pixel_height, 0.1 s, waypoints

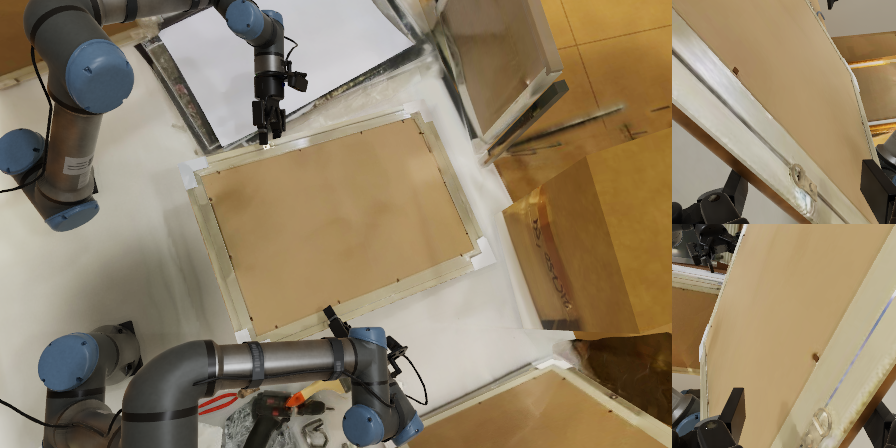R -7 1188 15, -50 34 79, 31 93 -20, 72. L -164 1185 432, 1 24 -97, -31 -92 -23, 72. Camera 1315, 0 98 19, 100 0 0

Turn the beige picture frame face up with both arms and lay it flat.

R335311138496522520489 L276141139490492517490
